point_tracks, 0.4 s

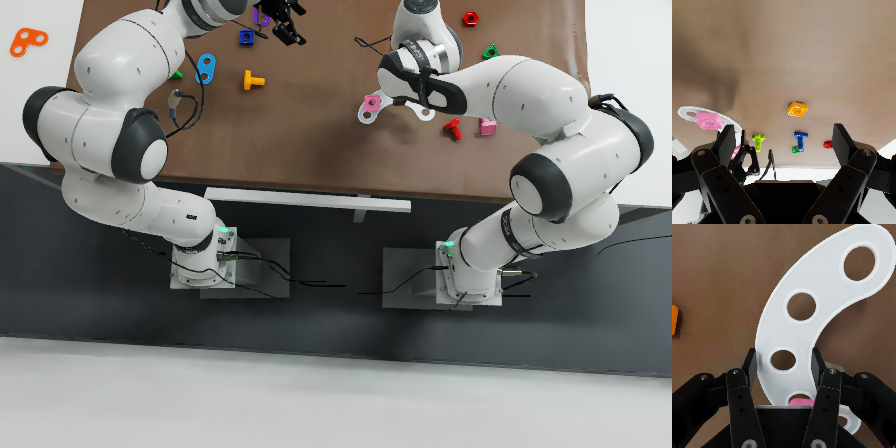R 168 -364 1185, 0 24 97, 2 97 -24, 52. L -84 -505 1093, 55 16 82, -1 -98 20, 84. Camera 1178, 0 -20 -98
0: (402.4, 68.6, 1.068)
1: (395.4, 82.4, 1.194)
2: (396.7, 105.7, 1.176)
10: (272.0, 0.8, 0.995)
11: (303.6, 10.5, 1.103)
12: (303.5, 46.4, 1.082)

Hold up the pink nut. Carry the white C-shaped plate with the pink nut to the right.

0: (417.6, 111.0, 1.091)
1: (409.4, 125.2, 1.211)
2: (409.9, 135.8, 1.205)
10: (271.9, 0.8, 0.995)
11: (303.5, 10.5, 1.103)
12: (303.4, 46.2, 1.082)
